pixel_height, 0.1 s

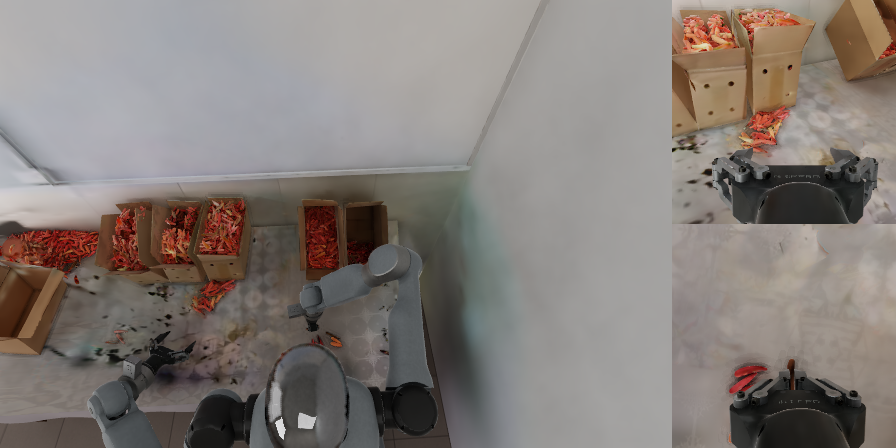R -94 1414 434, -10 99 -3, -24 0 97, 6. L -526 1254 357, 27 57 78, 95 0 -33, 102. Camera 1446, 0 83 55, 100 -1 0

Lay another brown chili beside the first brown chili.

R315328058500500500498 L183336192500500500501
